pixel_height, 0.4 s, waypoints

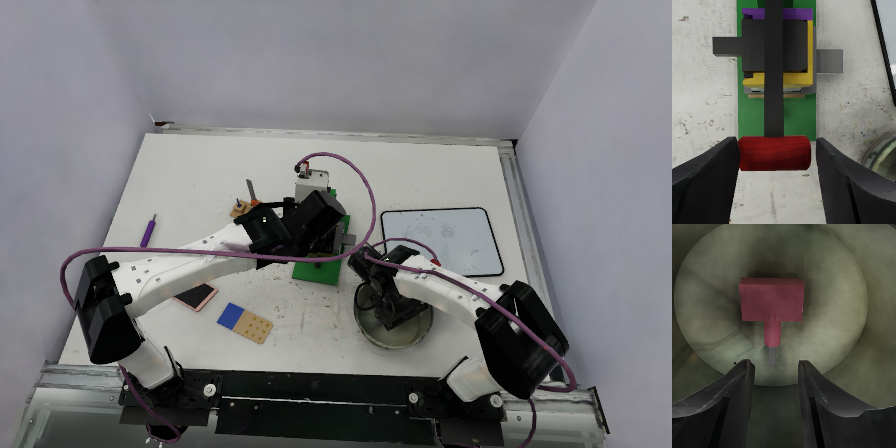R 125 893 315, 24 96 10, 43 -1 -90, 28. L -42 736 445, 14 67 73, 98 -2 -17, 52. Camera 935, 1 84 54, 100 -1 0

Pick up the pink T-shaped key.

R384320019501504501501 L317196265519500498459
